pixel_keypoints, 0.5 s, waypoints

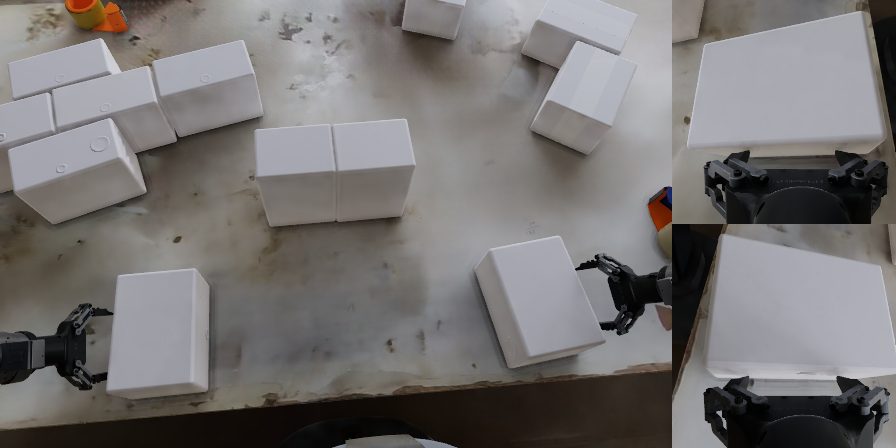R 475 145 950, -44 24 87, -20 -97 17, 102. L -411 223 912, 40 12 91, 9 98 -17, 102. Camera 996, 0 -42 -91

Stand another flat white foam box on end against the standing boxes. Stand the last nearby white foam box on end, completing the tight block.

R780603500730659499714567499 L247686504303725502302627502
